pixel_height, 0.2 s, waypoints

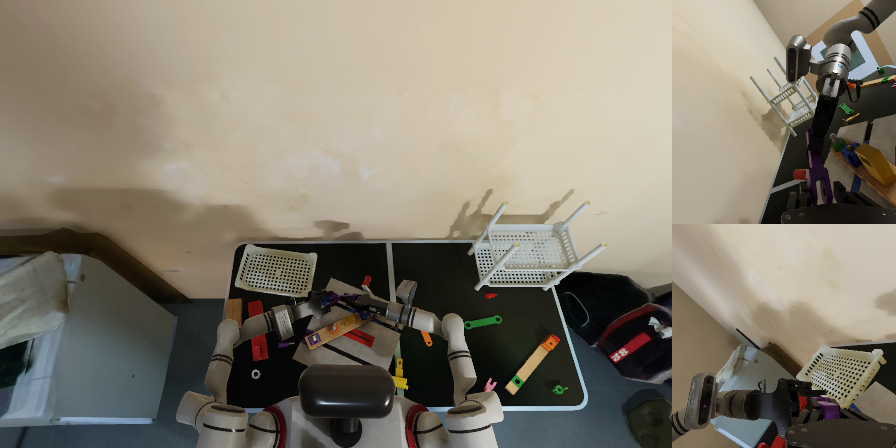R 32 1146 391, -91 21 35, 40 67 62, 14. L -18 1172 396, 88 22 42, 22 58 -78, 32. Camera 1329, 0 87 50, 100 0 0

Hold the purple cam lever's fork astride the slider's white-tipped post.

R346298183500500500486 L330299157500500500501
